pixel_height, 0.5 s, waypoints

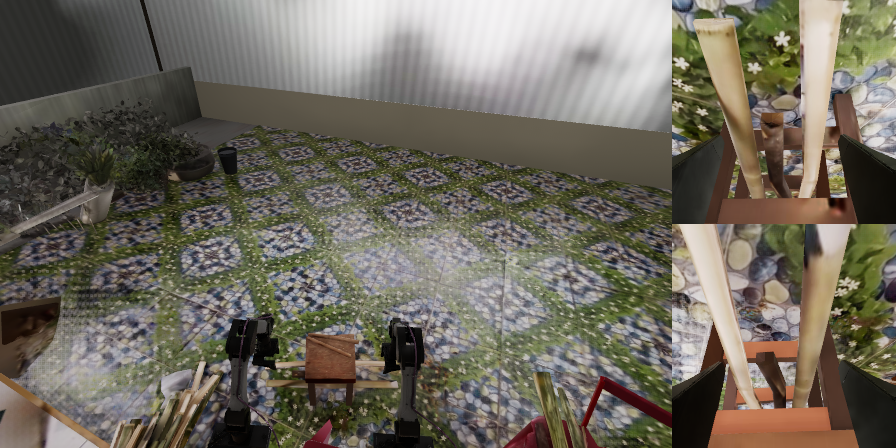R 232 1436 923, -5 100 -2, 0 -2 -100, 86. L -295 1446 946, 0 100 -3, 1 3 100, 86. Camera 1649, 0 57 82, 100 0 0

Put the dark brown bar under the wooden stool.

R385363213500500500501 L274359216502502498501
